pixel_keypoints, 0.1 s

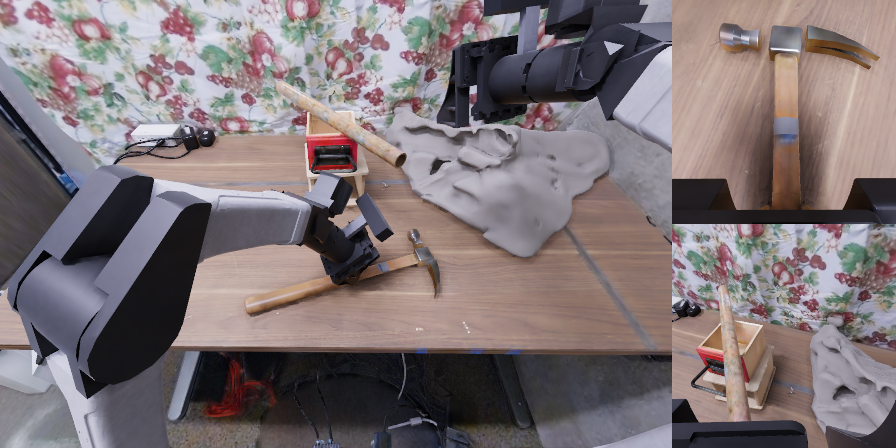R 200 -175 485, -31 -33 89, 94 -27 23, 64. L 28 108 626, 57 41 71, 31 69 -65, 27. Camera 545, -1 -69 -73

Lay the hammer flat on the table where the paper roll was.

R686340500601346501643333499 L477548499519602480507555517
